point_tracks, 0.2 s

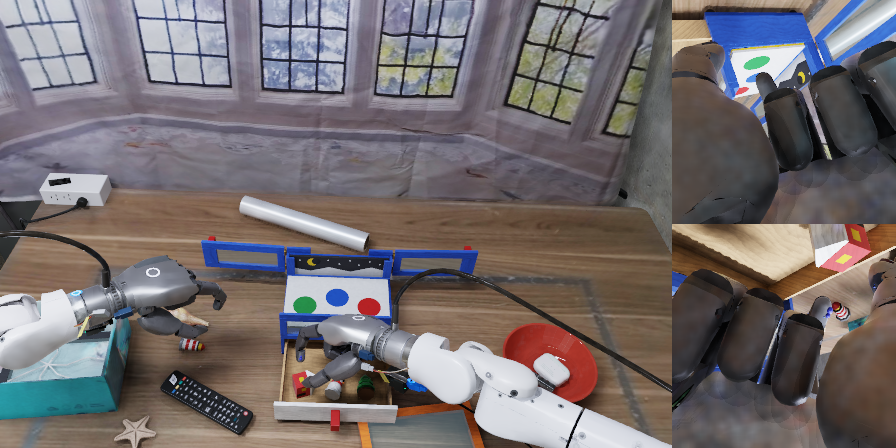R -50 244 952, -54 69 48, 26 68 -69, 35, tips -50 -138 237, -46 -183 236, -17 -140 136, 2 -141 135, 18 -144 125. L -211 154 943, 32 51 80, 45 -82 34, 31, tips -61 144 228, -59 184 227, -28 144 137, -6 148 132, 11 151 128. Camera 918, 3 -72 -69
0: (345.8, 326.2, 0.895)
1: (302.7, 356.0, 0.971)
2: (310.0, 383.9, 0.933)
3: (-0.050, -0.138, 0.237)
4: (-0.046, -0.183, 0.236)
5: (-0.017, -0.140, 0.136)
6: (0.002, -0.141, 0.135)
7: (0.018, -0.144, 0.125)
10: (168.5, 286.6, 0.847)
11: (216.6, 303.4, 0.952)
12: (200.2, 330.6, 0.934)
13: (-0.061, 0.144, 0.228)
14: (-0.059, 0.184, 0.227)
15: (-0.028, 0.144, 0.137)
16: (-0.006, 0.148, 0.132)
17: (0.011, 0.151, 0.128)

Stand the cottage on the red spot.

0: (345.5, 330.5, 0.906)
1: (302.7, 358.9, 0.983)
2: (310.3, 388.1, 0.943)
10: (168.6, 286.6, 0.847)
11: (217.0, 302.9, 0.952)
12: (200.0, 331.0, 0.934)
14: (-0.059, 0.183, 0.227)
17: (0.011, 0.152, 0.128)
